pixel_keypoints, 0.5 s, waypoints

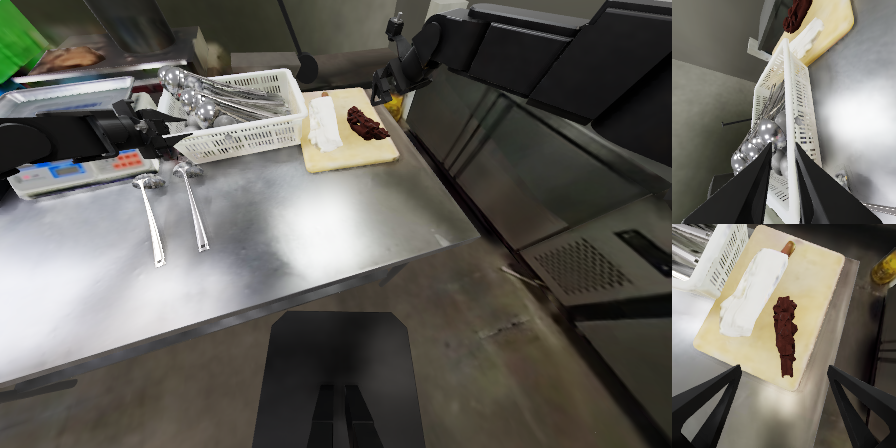R 140 -343 502, -32 1 95, 82 -50 28, 99. L -354 -224 436, 47 -48 74, 12 86 49, 25. Base. Camera 437, 1 -50 -86

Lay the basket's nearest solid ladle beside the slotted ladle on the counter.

R586253500534320498569298502 L305330475372354504360317512 B500500500
